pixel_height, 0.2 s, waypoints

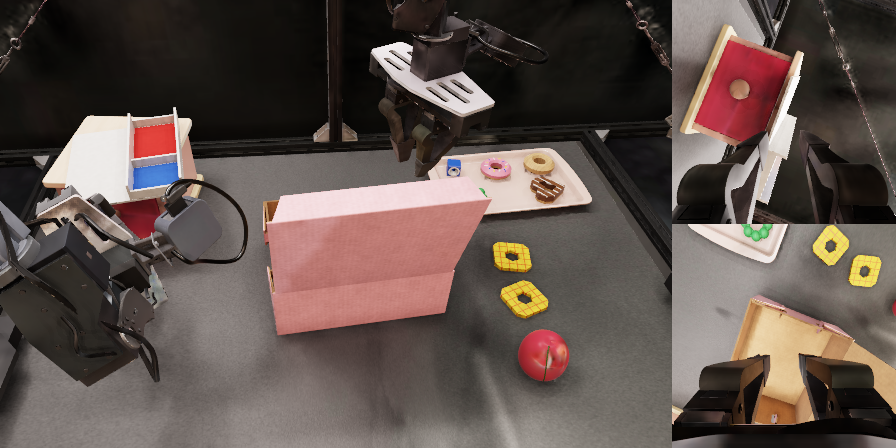R 86 369 494, -1 100 0, 52 0 -86, 25. L -255 403 448, -30 17 94, -36 -93 5, 25. Camera 530, 0 69 73, 100 0 0

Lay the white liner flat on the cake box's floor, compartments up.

R434169167500484499501 L110209130497492485502
